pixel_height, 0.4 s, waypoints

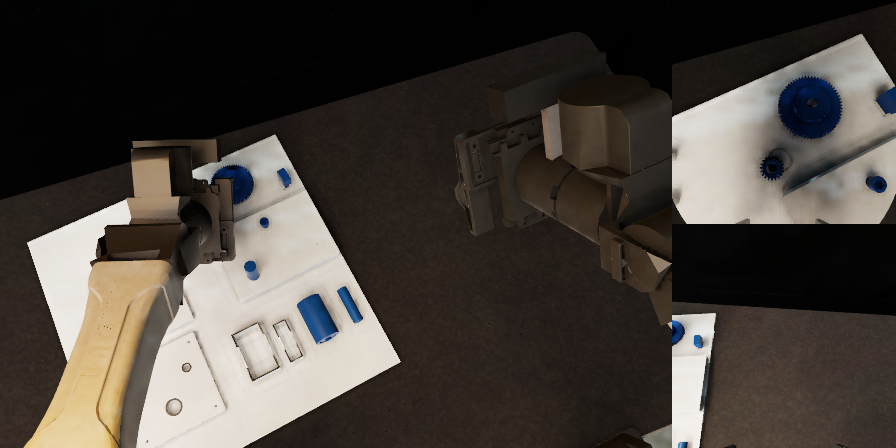R 173 536 262, -30 67 68, 91 -1 41, 73. L -166 711 258, -1 84 54, 100 -1 3, 49. Camera 756, 1 93 37, 100 -1 0

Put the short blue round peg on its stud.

R494184220500500500500 L216217058512503501499
